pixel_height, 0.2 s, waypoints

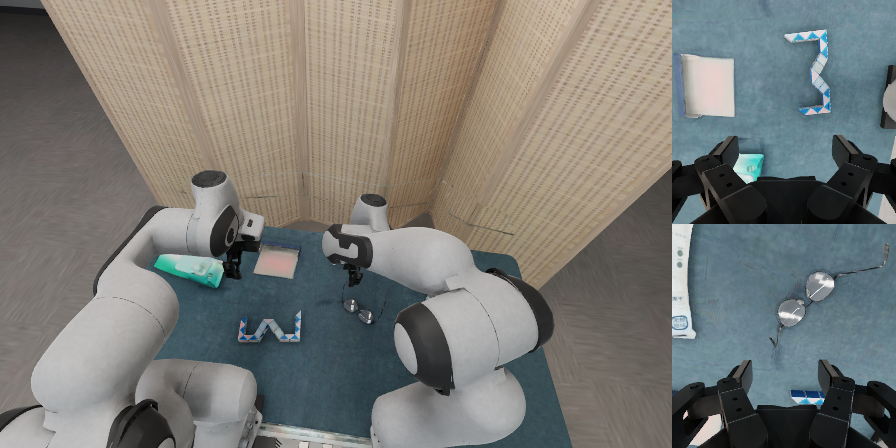R 70 934 531, -14 98 -11, 17 -9 -98, 60. L -242 800 488, 1 100 0, -8 0 -100, 85. Camera 1113, 2 78 62, 100 -3 0

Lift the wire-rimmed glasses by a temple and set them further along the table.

R347274175500499502499
